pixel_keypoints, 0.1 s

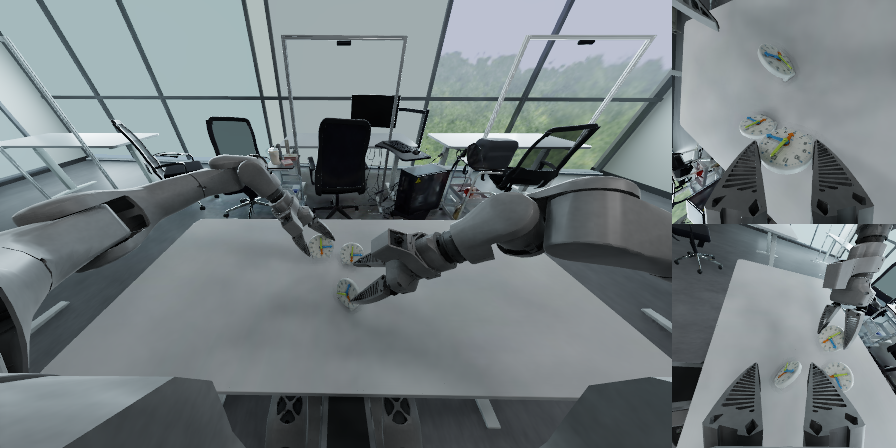R 54 149 501, -58 44 69, 13 -78 61, 89. L -57 79 706, 48 66 57, -84 53 10, 98. Base. Camera 576, 0 -81 -59

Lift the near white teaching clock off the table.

R557565490528626500522554498 L466506514475546509496528513 B500500500
